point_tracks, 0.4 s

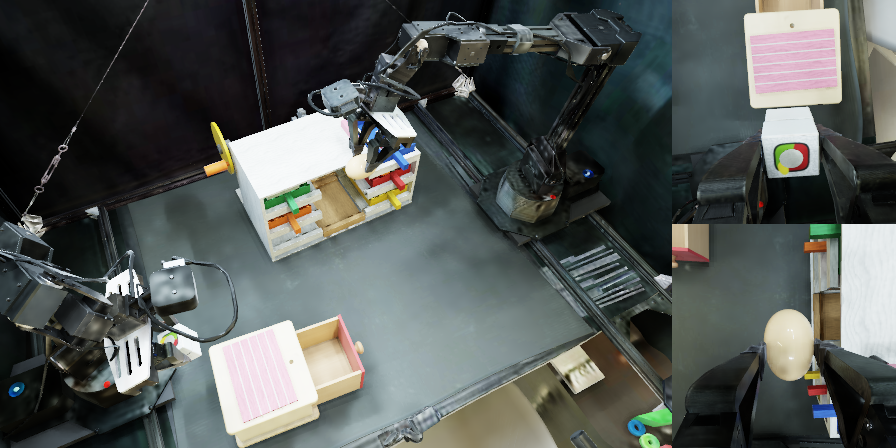R 48 -113 832, -32 71 63, -43 -70 57, 36. L -216 169 656, 40 41 82, 35 76 -55, 37. Camera 889, 0 -59 -80
0: (389.9, 99.8, 0.757)
1: (370.8, 169.6, 0.816)
2: (355.9, 149.8, 0.848)
10: (111.5, 325.8, 0.558)
11: (183.6, 365.0, 0.640)
12: (176.5, 328.0, 0.672)

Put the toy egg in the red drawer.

0: (382.3, 139.2, 0.730)
1: (362.4, 206.7, 0.792)
2: (349.0, 187.3, 0.820)
10: (111.5, 325.7, 0.558)
11: (183.2, 362.8, 0.642)
12: (177.1, 330.0, 0.670)
